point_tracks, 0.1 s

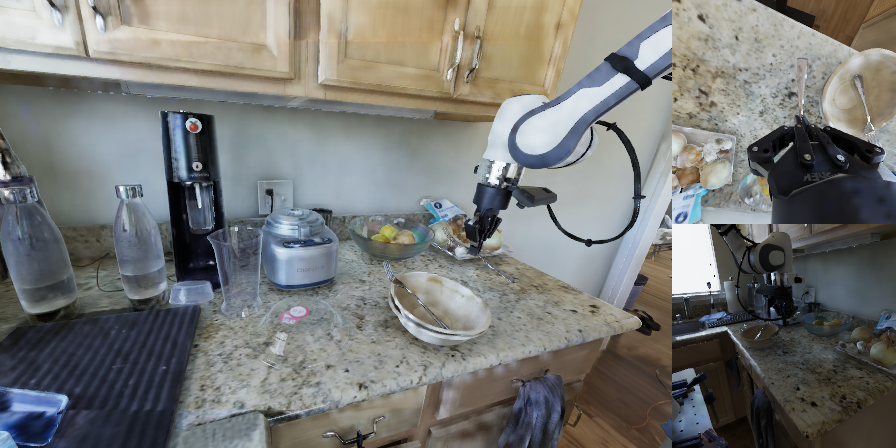R 343 64 677, -11 93 34, -81 11 -57, 6. Camera 398, 5 -95 -31
0: (489.5, 203.5, 0.636)
1: (477.5, 249.1, 0.685)
2: (471.9, 250.9, 0.670)

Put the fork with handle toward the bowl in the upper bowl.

0: (481.9, 201.4, 0.614)
1: (466.2, 247.7, 0.666)
2: (462.2, 249.2, 0.654)
